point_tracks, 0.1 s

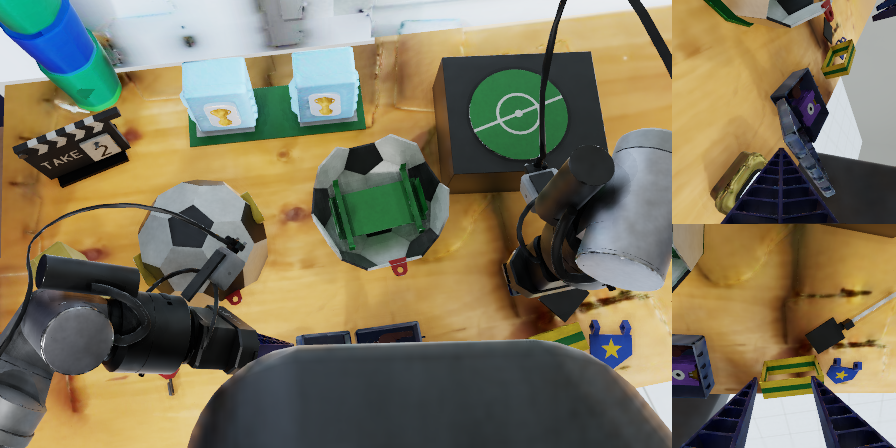R 256 76 754, 1 26 97, 98 -21 5, 55. L -63 158 782, 78 15 60, 57 21 -79, 0. Camera 888, 0 -26 -97
0: (576.5, 266.0, 0.638)
1: (511.6, 290.9, 0.752)
2: (569.1, 277.9, 0.756)
10: (202.4, 342.8, 0.709)
11: (291.1, 348.5, 0.774)
12: (283.2, 342.8, 0.789)

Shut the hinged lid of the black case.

0: (576.4, 266.1, 0.639)
1: (511.6, 290.9, 0.753)
2: (568.7, 278.0, 0.756)
10: (223.1, 342.2, 0.682)
11: (310.0, 348.6, 0.752)
12: (300.9, 342.6, 0.767)
